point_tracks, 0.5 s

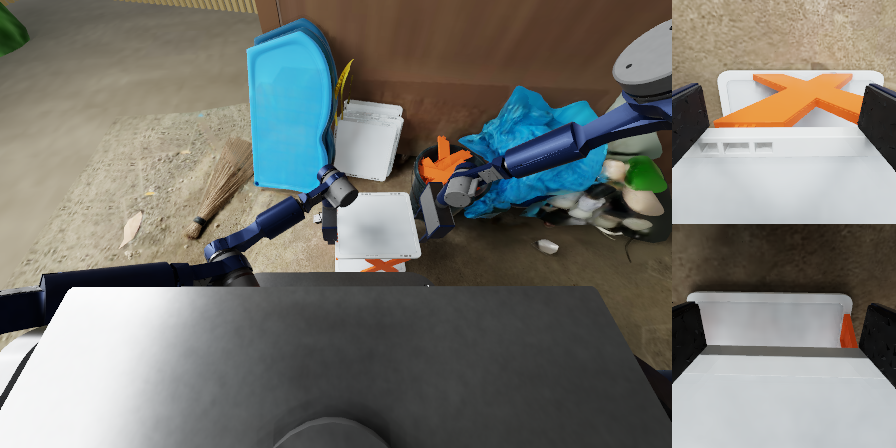R 305 17 787, -1 46 89, 1 89 -46, 86. L -16 24 787, 1 46 89, -1 -89 46, 86. Base. Camera 903, 0 -47 -88
0: (434.0, 211.9, 0.680)
1: (417.7, 215.9, 0.811)
2: (423.2, 242.3, 0.763)
10: (330.3, 213.8, 0.681)
11: (331.4, 217.7, 0.812)
12: (331.5, 244.2, 0.763)
base: (0.000, 0.000, 0.000)

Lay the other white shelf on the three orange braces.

0: (432.5, 212.4, 0.685)
1: (416.2, 216.3, 0.816)
2: (421.6, 242.6, 0.767)
10: (330.9, 214.1, 0.684)
11: (332.3, 218.0, 0.815)
12: (332.4, 244.3, 0.766)
